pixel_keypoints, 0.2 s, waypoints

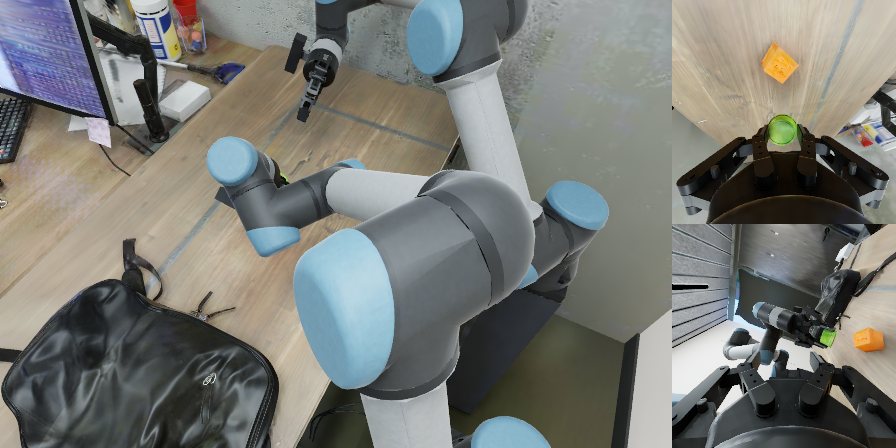R -61 -252 992, -20 78 -59, -33 51 79, 77. L -130 -90 1006, 11 3 99, -88 -47 11, 44. Camera 923, 1 -60 -80

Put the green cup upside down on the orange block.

R484273500479296497465347503 L426410558431453538439461539
